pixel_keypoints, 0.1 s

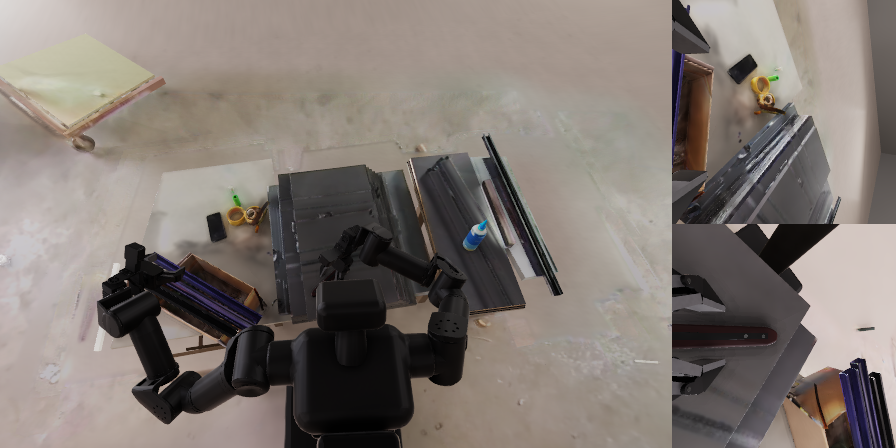R -27 203 1314, -41 77 50, -71 -61 35, 51. L -530 121 1153, 35 -34 87, 91 36 -23, 107. Camera 1265, 0 -50 -86

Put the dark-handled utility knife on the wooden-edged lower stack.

R504551503495589508488581497
